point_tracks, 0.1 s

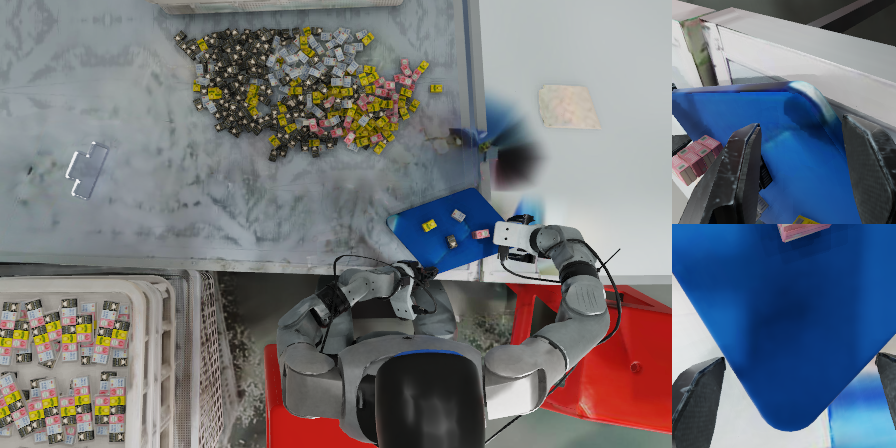R 386 30 1078, -25 -1 97, 16 -99 3, 66. L 205 104 1074, 69 -6 72, -73 -6 68, 33. Camera 1097, 0 -5 -100
0: (544.3, 240.0, 0.962)
1: (505.4, 256.6, 1.077)
2: (511.2, 218.6, 1.080)
10: (395.5, 278.4, 0.987)
11: (417.6, 269.1, 1.092)
12: (437.9, 272.0, 1.056)

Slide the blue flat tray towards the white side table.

0: (544.4, 241.0, 0.965)
1: (505.2, 261.7, 1.078)
2: (511.0, 216.8, 1.082)
10: (399.4, 278.4, 0.984)
11: (423.4, 267.9, 1.086)
12: (443.2, 270.9, 1.049)
